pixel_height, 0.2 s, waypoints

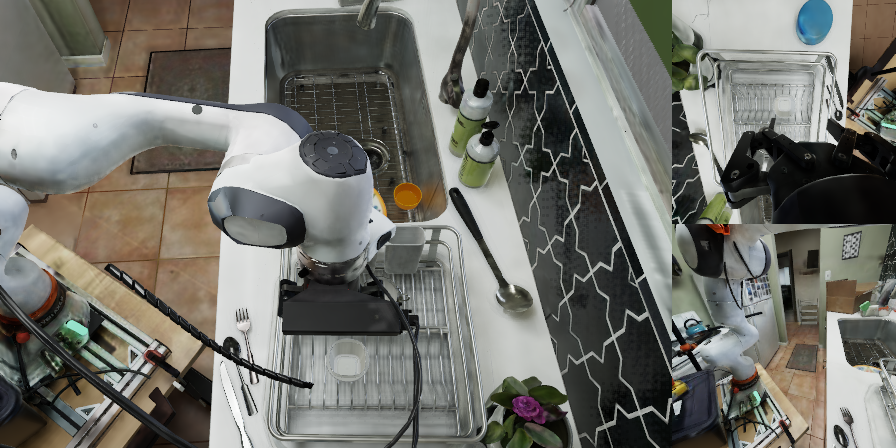R -4 749 263, 0 98 -18, -100 0 1, 89. Camera 965, 0 86 51, 100 0 0

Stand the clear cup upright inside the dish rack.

done
